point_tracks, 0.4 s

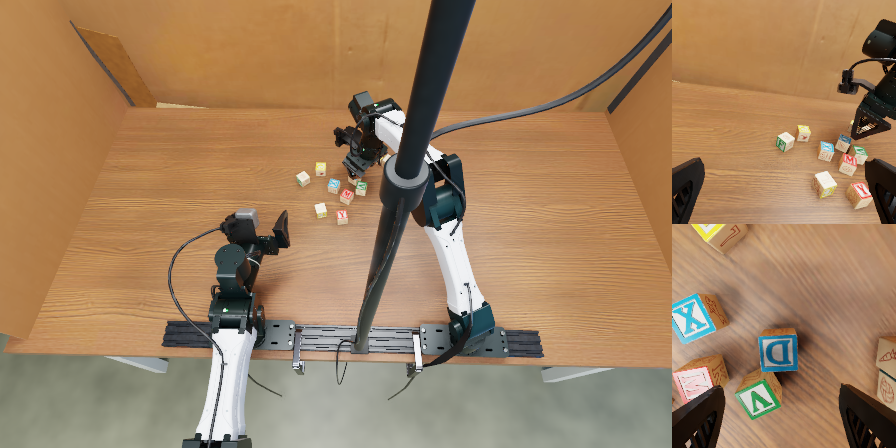R 71 -161 1069, -14 37 92, 67 -65 36, 68. L -167 -21 869, 17 -82 55, 97 4 -24, 98. Camera 930, -1 -49 -87
0: (370.3, 144.5, 0.958)
1: (351.0, 177.3, 1.053)
2: (370.6, 159.0, 1.084)
10: (249.0, 259.7, 0.803)
11: (288.0, 215.7, 0.855)
12: (241.3, 214.2, 0.883)

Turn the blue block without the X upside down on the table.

0: (368.0, 146.4, 0.967)
1: (348.8, 178.5, 1.062)
2: (367.2, 160.1, 1.094)
